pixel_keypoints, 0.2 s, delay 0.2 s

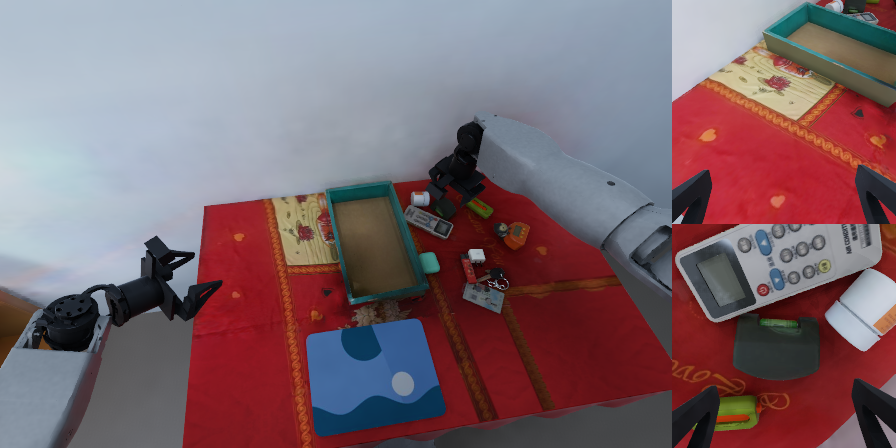R 304 -80 885, 0 54 84, -64 -64 42, 82. L -259 90 644, 60 -26 76, 73 57 -38, 90. Base. Head -8 56. Camera 775, -1 -54 -84

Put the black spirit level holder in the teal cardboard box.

R628414512626477512600443509 L303608500383594502353545498 B500500500
